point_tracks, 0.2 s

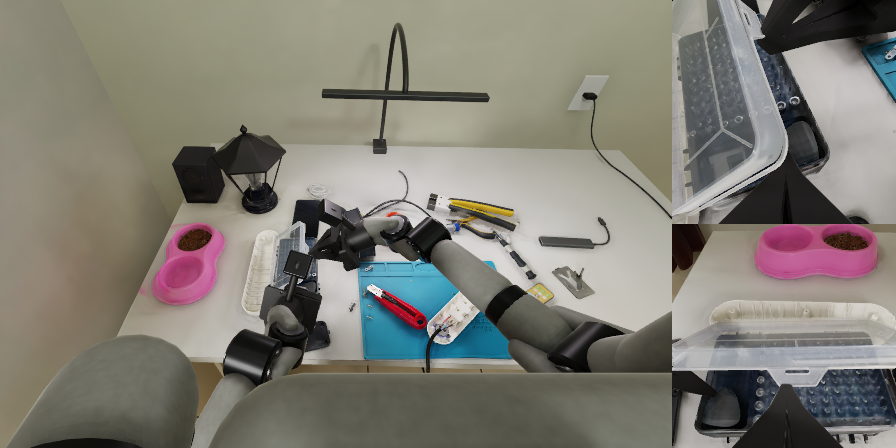R -50 64 696, -88 36 31, -4 -71 70, 0. L -67 138 674, 18 -16 97, 96 26 -13, 0. Base. Camera 639, 1 -69 -73
0: (364.3, 234.9, 0.659)
1: (312.3, 258.4, 0.689)
2: (312.4, 251.0, 0.703)
10: (283.0, 318.2, 0.557)
11: (307.4, 293.6, 0.672)
12: (298.1, 290.8, 0.675)
base: (0.000, 0.000, 0.000)

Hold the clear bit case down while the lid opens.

0: (357.6, 230.2, 0.647)
1: (307.0, 256.5, 0.681)
2: (307.2, 249.1, 0.695)
10: (283.4, 321.8, 0.559)
11: (307.9, 297.7, 0.674)
12: (298.7, 294.8, 0.677)
